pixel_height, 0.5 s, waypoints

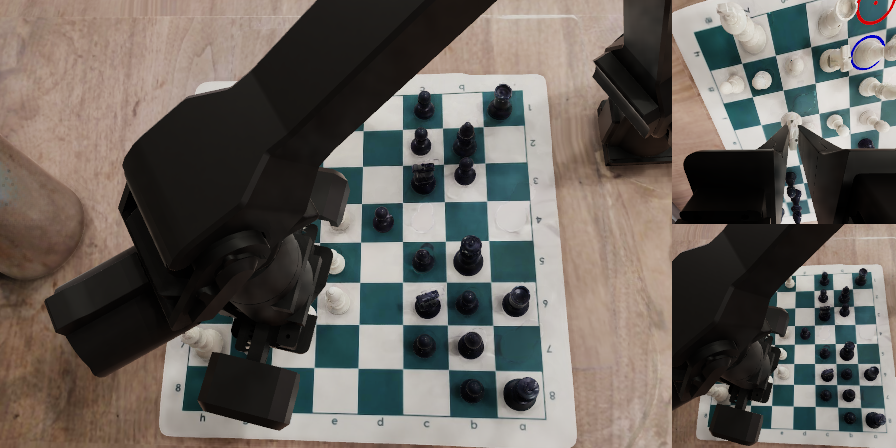R -98 519 114, 0 100 -1, 24 1 97, 6. Camera 575, -12 93 34, 99 13 0

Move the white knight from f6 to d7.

R377340038499501500497
